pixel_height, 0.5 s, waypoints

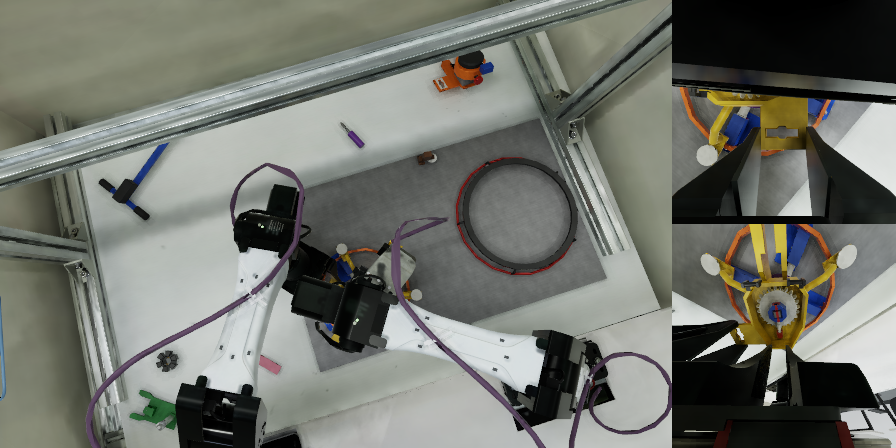R 31 842 -4, 9 98 15, 82 1 -57, 21. L -17 853 46, 28 94 -18, -53 0 -85, 37. Camera 956, 0 98 19, 100 0 0

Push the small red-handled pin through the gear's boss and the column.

R355311107503500497495 L326287104500500500463
